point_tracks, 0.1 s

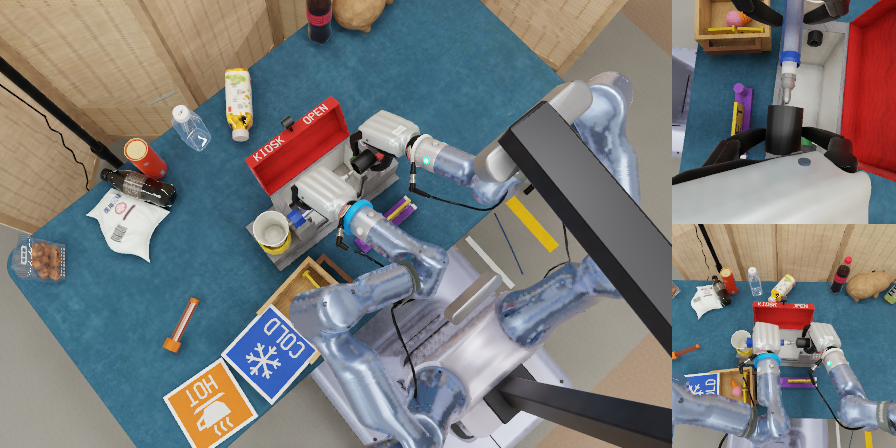R 61 -133 1111, -30 49 82, -72 -68 15, 34, tips -2 74 130, 0 129 137, -11 89 83, -29 88 79, -49 93 78. L -32 -53 1094, -10 11 99, -65 -76 2, 21, tips 8 72 133, 10 117 139, 16 85 84, 33 86 78, 51 92 73. Camera 1292, 1 -22 -98
0: (386.8, 123.9, 1.013)
1: (374.4, 169.4, 1.107)
2: (355.8, 152.3, 1.115)
3: (-0.002, 0.074, 0.130)
4: (0.000, 0.129, 0.137)
5: (-0.011, 0.089, 0.083)
6: (-0.029, 0.088, 0.079)
7: (-0.049, 0.093, 0.078)
10: (324.8, 188.0, 0.975)
11: (314.0, 190.7, 1.094)
12: (326.8, 205.7, 1.093)
13: (0.008, 0.072, 0.133)
14: (0.010, 0.117, 0.139)
15: (0.016, 0.085, 0.084)
16: (0.033, 0.086, 0.078)
17: (0.051, 0.092, 0.073)

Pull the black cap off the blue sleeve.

0: (391.2, 119.6, 1.011)
1: (375.0, 162.5, 1.107)
2: (363.0, 151.6, 1.112)
3: (-0.002, 0.073, 0.130)
6: (-0.029, 0.088, 0.080)
10: (324.8, 188.0, 0.975)
11: (317.3, 194.5, 1.094)
12: (323.6, 201.9, 1.093)
